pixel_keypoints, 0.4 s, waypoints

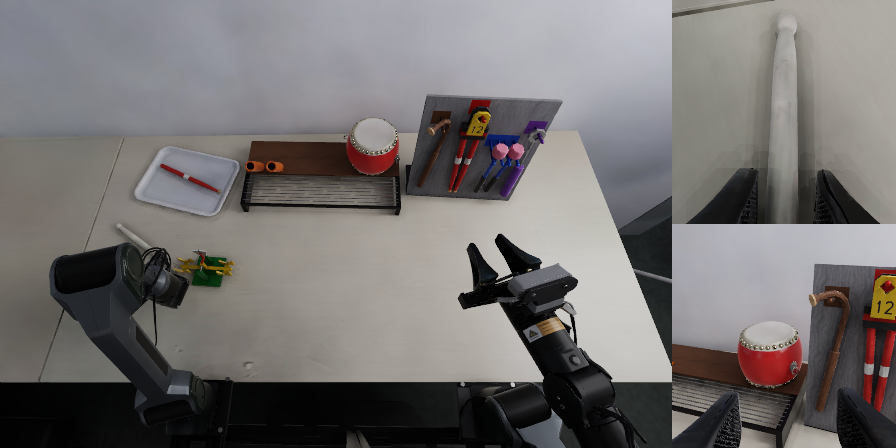R 248 40 576, -28 -78 56, 96 -26 12, 44. L -506 145 874, -75 4 66, 32 -85 42, 24. Camera 850, -2 -45 -89

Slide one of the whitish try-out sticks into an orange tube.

R695639499635545501668530500 L317593499299582494295593506
